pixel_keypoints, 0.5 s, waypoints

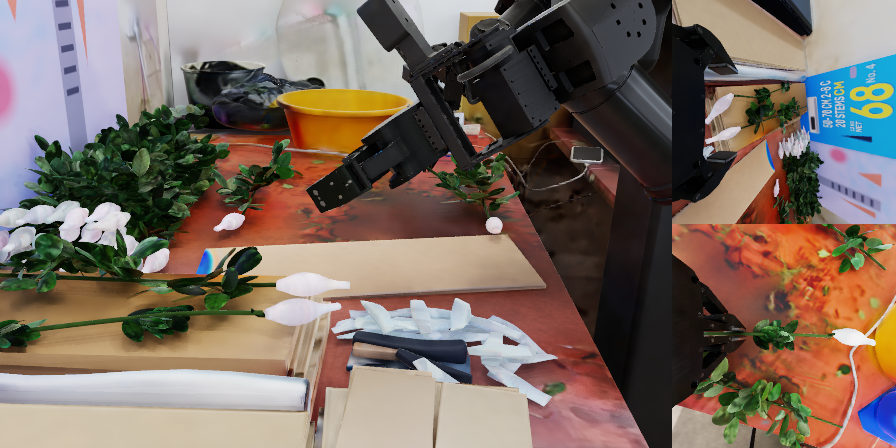R 182 -123 1400, -10 82 56, 94 -10 31, 6. L -15 -34 706, -79 44 43, 30 -33 90, 107. Camera 452, 0 -94 -34

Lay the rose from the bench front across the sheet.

R595304496576389487582386492
